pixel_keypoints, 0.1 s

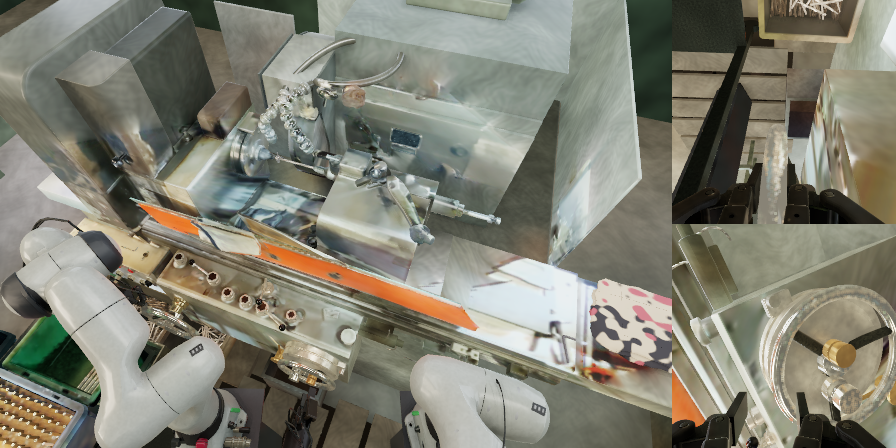R -79 495 1101, 16 -61 77, -44 66 61, 44. L -671 318 1346, 59 60 55, 31 -79 53, 23. Camera 1169, -2 -57 -82

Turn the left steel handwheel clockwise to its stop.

R463819500478747498468761502 L280606482312624483307637487
